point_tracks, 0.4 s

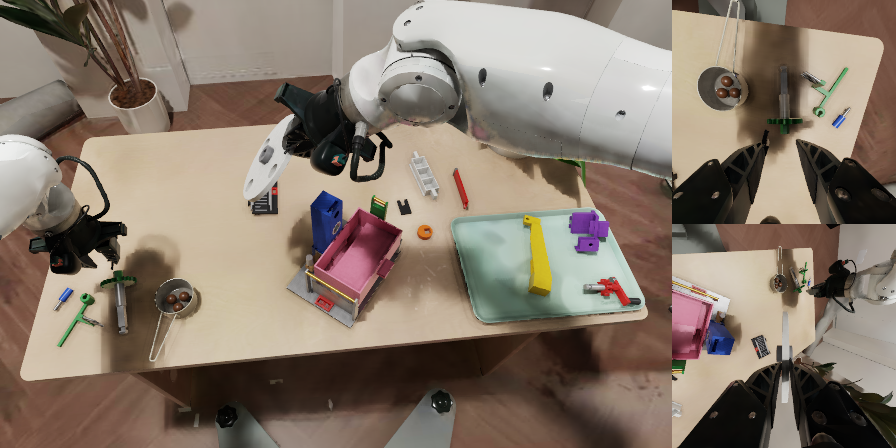R -59 -113 614, -57 18 80, -78 -43 -46, 8. L -425 66 797, -1 52 86, -97 20 -13, 33. Camera 816, 0 -53 -85
0: (344.5, 110.2, 0.518)
1: (302.4, 148.8, 0.621)
2: (286.1, 138.5, 0.608)
10: (69.9, 226.5, 0.695)
11: (88.4, 263.1, 0.794)
12: (118.5, 257.1, 0.801)

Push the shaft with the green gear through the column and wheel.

0: (344.8, 110.4, 0.519)
1: (300.3, 147.4, 0.619)
2: (288.7, 140.1, 0.610)
10: (73.1, 230.2, 0.706)
11: (90.9, 265.7, 0.805)
12: (120.6, 259.8, 0.812)
